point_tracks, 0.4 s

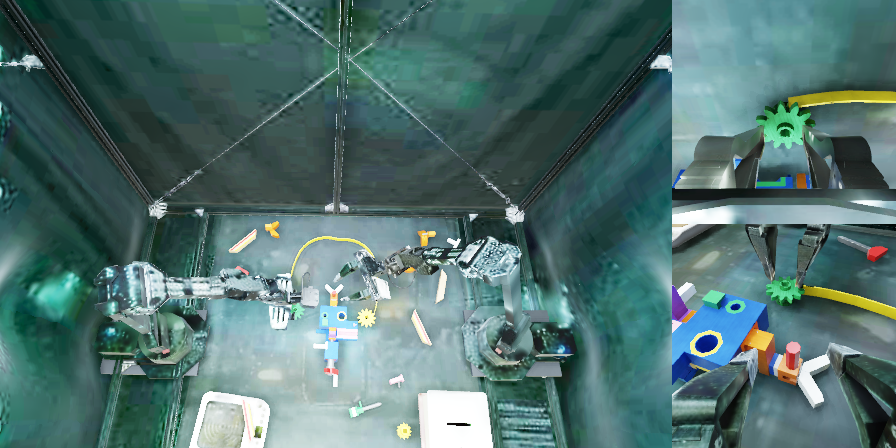R 20 190 1208, -89 44 14, -36 -84 40, 49. L -124 248 1204, 32 43 84, 4 -90 44, 31. Camera 1231, 2 -44 -90
0: (379.8, 271.5, 1.191)
1: (347.1, 299.9, 1.194)
2: (338.4, 278.5, 1.222)
10: (274.8, 297.8, 1.103)
11: (294.0, 300.7, 1.215)
12: (292.5, 317.9, 1.193)

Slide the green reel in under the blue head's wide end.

0: (379.7, 271.5, 1.191)
1: (347.1, 300.1, 1.194)
2: (338.3, 278.3, 1.222)
10: (274.8, 298.3, 1.107)
11: (293.9, 300.9, 1.220)
12: (292.4, 318.4, 1.197)
